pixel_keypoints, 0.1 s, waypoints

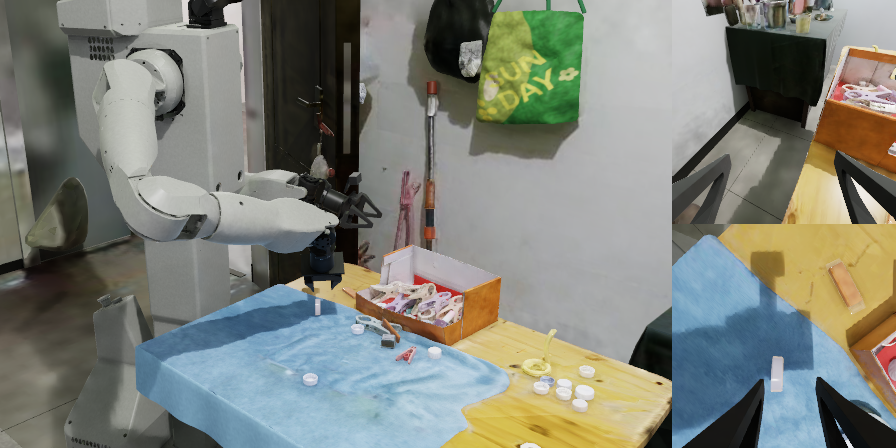R -33 154 1935, -1 67 75, 100 -5 5, 43. L 104 -13 2177, 89 41 -18, -33 33 -88, 90. Camera 889, 0 -94 -34

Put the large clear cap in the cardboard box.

R482553503468600502496599503 L499467499531502501542484497
